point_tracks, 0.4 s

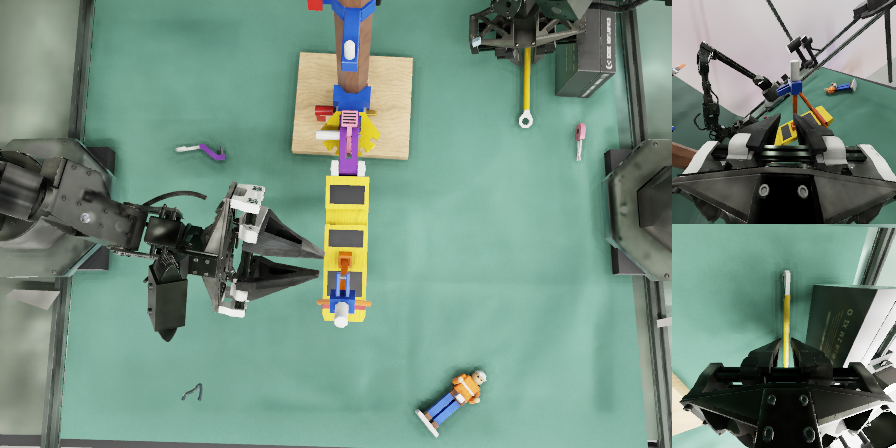R 294 -257 827, 34 17 93, 94 2 -35, 16. L -32 47 610, 98 19 5, -19 86 48, 21. Camera 795, -3 -17 -98
0: (526.1, 16.0, 0.716)
1: (514.8, 58.1, 0.834)
2: (539.5, 56.0, 0.821)
10: (202.4, 245.8, 0.604)
11: (304.9, 279.7, 0.620)
12: (310.6, 250.2, 0.600)

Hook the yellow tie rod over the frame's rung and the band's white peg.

0: (525.6, 17.2, 0.717)
1: (517.9, 58.9, 0.833)
2: (537.1, 57.2, 0.823)
10: (202.4, 246.0, 0.604)
11: (304.8, 280.0, 0.620)
12: (310.6, 250.0, 0.600)
